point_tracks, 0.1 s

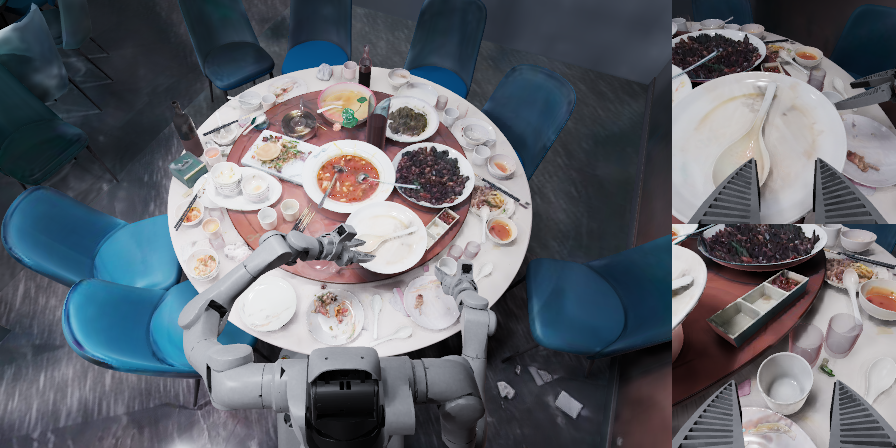R 413 168 1460, 8 -22 97, 99 9 -6, 95. L 105 90 1378, 67 7 74, 49 70 -51, 57. Camera 1430, 0 -54 -84
0: (457.8, 282.8, 1.344)
1: (434.6, 269.0, 1.463)
2: (466.8, 272.2, 1.457)
10: (343.8, 249.5, 1.290)
11: (373.0, 258.9, 1.359)
12: (361.0, 242.2, 1.398)

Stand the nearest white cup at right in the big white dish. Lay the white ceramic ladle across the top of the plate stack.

0: (458.2, 282.9, 1.344)
1: (435.0, 269.1, 1.464)
2: (467.2, 272.2, 1.457)
10: (354.7, 231.9, 1.324)
11: (381.3, 244.0, 1.393)
12: (373.5, 228.9, 1.426)
